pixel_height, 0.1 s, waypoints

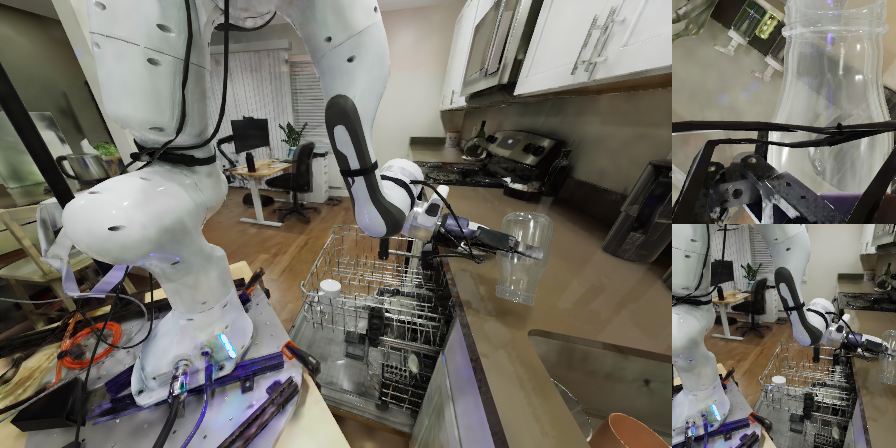R 368 236 332, 84 11 -53, 39 57 73, 76. Camera 357, 0 45 89, 100 0 0

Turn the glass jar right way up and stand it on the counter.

R542249139411487538461
